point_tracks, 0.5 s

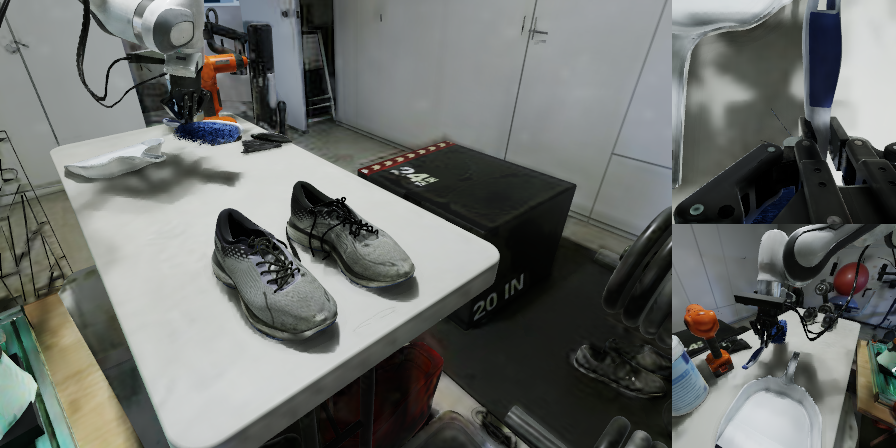R -394 -263 1055, -21 71 67, 59 -45 67, 16. Camera 436, -3 -85 -53
0: (185.6, 81.2, 0.975)
1: (181.5, 126.4, 1.043)
2: (192.9, 122.6, 1.067)

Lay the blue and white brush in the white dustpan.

0: (184.6, 81.0, 0.976)
1: (183.0, 125.3, 1.049)
2: (189.5, 123.1, 1.062)
